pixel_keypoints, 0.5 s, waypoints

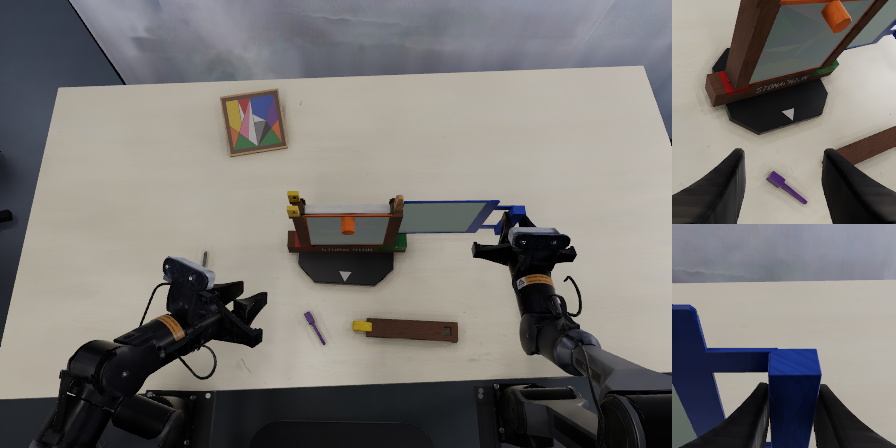R 313 -6 818, 4 -74 67, 100 4 -2, 22. L -131 105 699, 55 -27 79, 83 29 -48, 39. Camera 907, -1 -37 -93

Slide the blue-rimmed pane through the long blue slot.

R687578500666495500677496501 L349659500429617498398593501
